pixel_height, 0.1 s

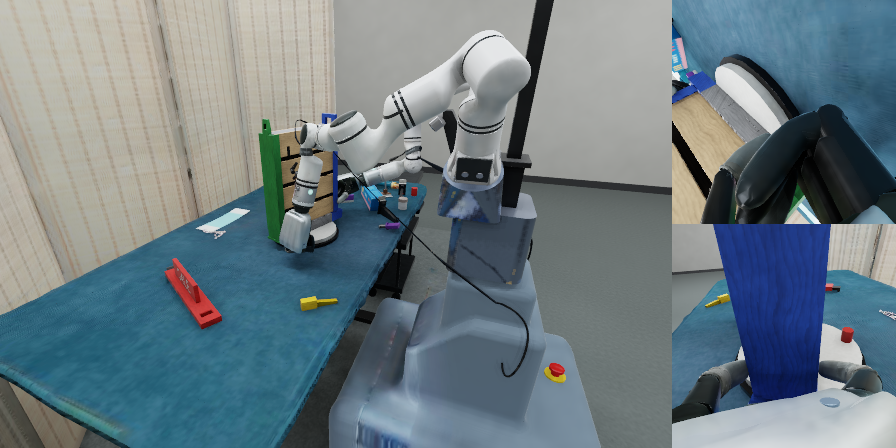R -22 399 1122, -48 26 -84, -86 5 51, 60, tips -4 84 135, -14 135 153, -15 87 76, -34 79 72, -51 80 66. L -99 448 906, 5 61 79, -47 71 -52, 23, tips 1 93 121, 21 118 149, 21 87 84, 37 78 73, 54 80 67. Camera 486, 0 40 92, 100 1 0

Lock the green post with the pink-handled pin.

R330199088500500500495t500500500i500500500 L306243036498500499504t500500499i500499500r500500500
